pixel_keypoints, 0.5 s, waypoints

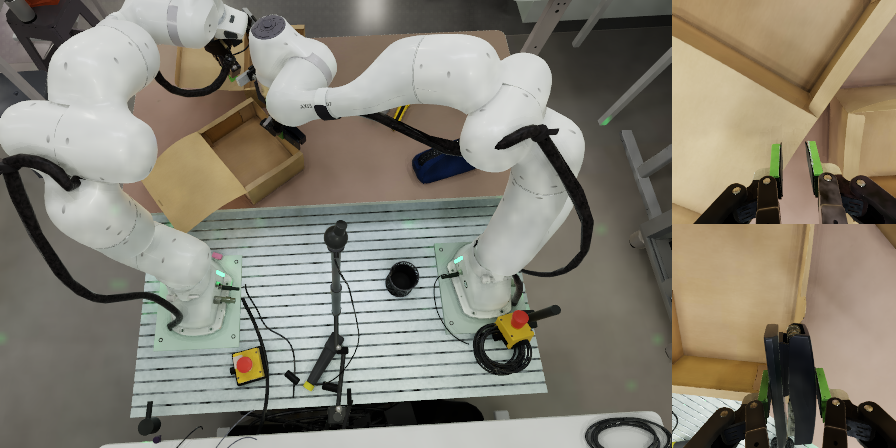R -134 -254 1114, -1 36 93, 65 -70 28, 38. L -296 -420 1163, 2 32 95, 63 73 -26, 21. Camera 1081, 0 -35 -94

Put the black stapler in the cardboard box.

R414322495420367501427361491 L383226502397281501391271500
